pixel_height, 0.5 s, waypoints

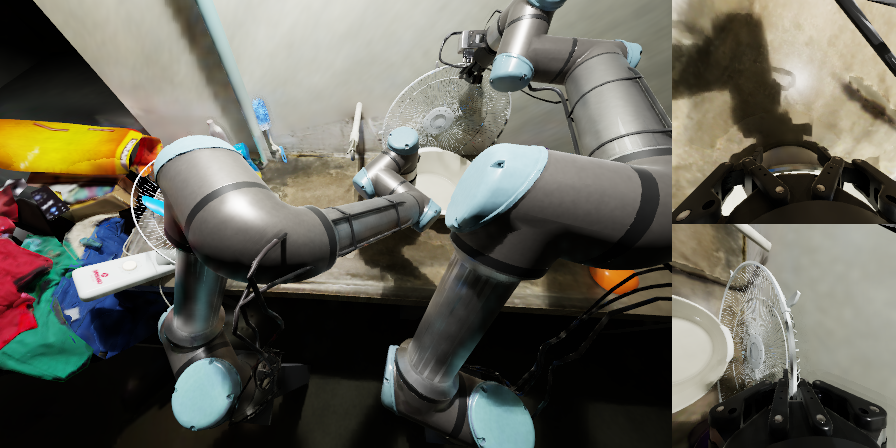R 384 396 776, 0 78 62, 5 -62 78, 9. L 216 686 504, 22 97 12, -48 0 87, 87. Camera 772, -4 86 51, 100 5 0

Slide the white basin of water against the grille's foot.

R465073377499500500491 L404200085500500500501
